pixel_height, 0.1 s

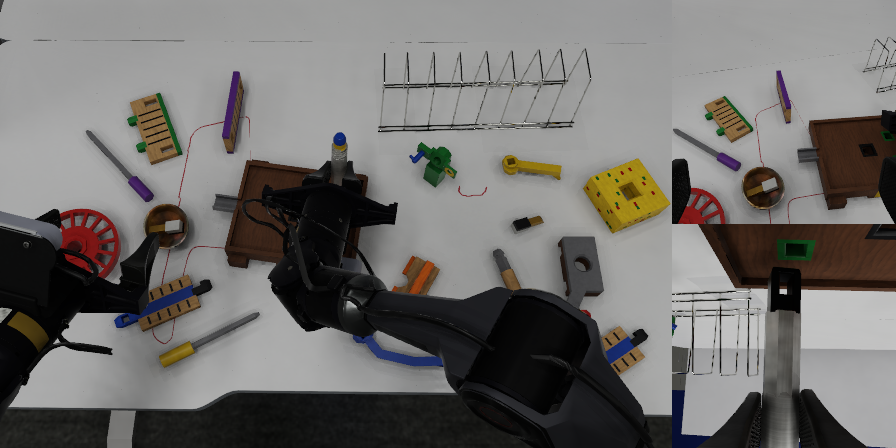R -2 732 407, 14 47 87, -99 0 16, 20. L -245 602 264, 23 46 86, 97 1 -26, 101. Camera 853, -1 91 42, 100 1 0

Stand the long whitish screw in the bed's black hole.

R318177126506491500480 L100234251500500500500
